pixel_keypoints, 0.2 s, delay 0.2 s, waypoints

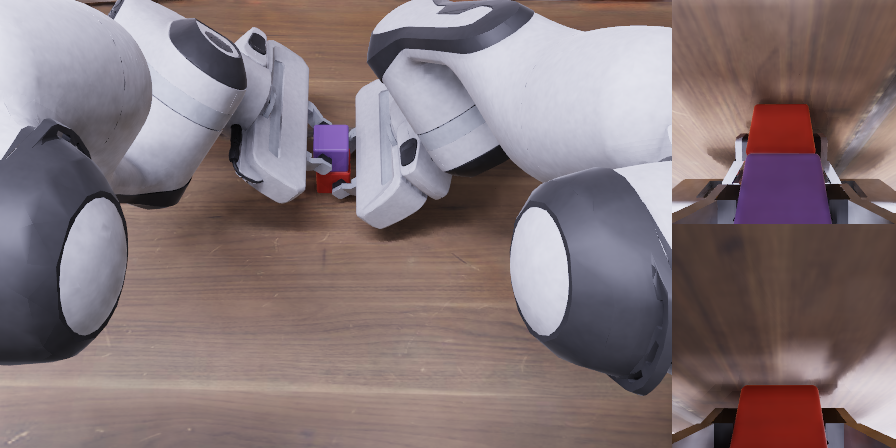R 8 -66 980, -74 37 56, -1 83 -56, 41. L -17 -94 943, 74 38 55, 0 -83 56, 41. Camera 795, 0 -56 -83

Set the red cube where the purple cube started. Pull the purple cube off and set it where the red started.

R587354493509408482509428506 L398291468482354458482373483
